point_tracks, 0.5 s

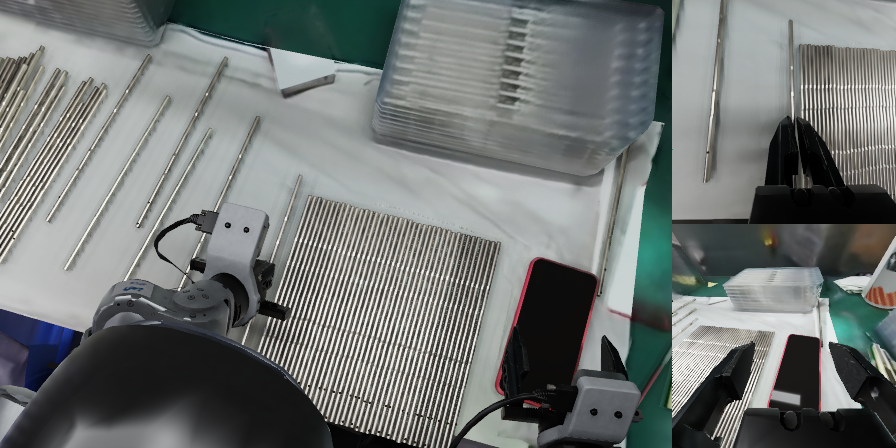R 218 115 629, 9 -80 59, 99 11 0, 80. L -78 49 732, 28 -23 93, 95 22 -23, 5. Camera 747, 0 -29 -96
0: (577.1, 469.5, 0.559)
1: (509.8, 336.8, 0.629)
2: (612.0, 348.3, 0.630)
10: (218.4, 304.9, 0.621)
11: (276.8, 270.6, 0.729)
12: (256.2, 265.2, 0.735)

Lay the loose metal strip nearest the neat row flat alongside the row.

10: (216.8, 334.7, 0.627)
11: (273.3, 294.6, 0.736)
12: (255.9, 289.5, 0.740)
